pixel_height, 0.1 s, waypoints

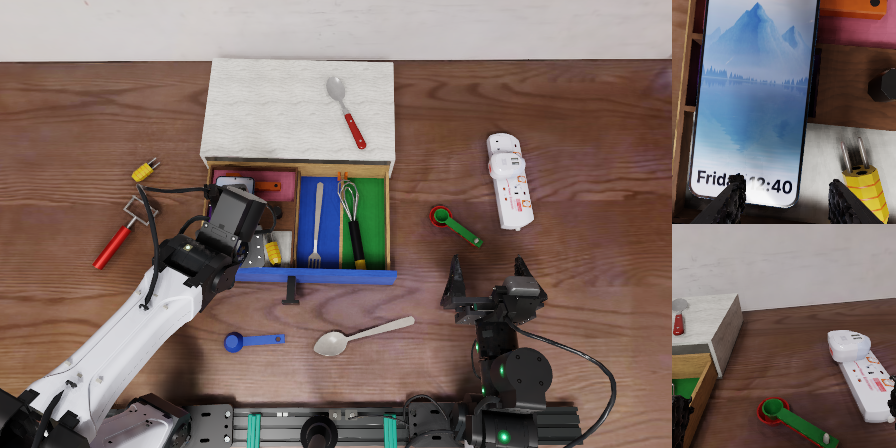R 241 689 171, 2 9 100, 100 3 -2, 93. L -164 758 232, -5 89 45, 100 3 6, 39. Camera 866, 1 95 32, 100 -1 0

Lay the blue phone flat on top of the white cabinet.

R487264177 L232216124503510496501
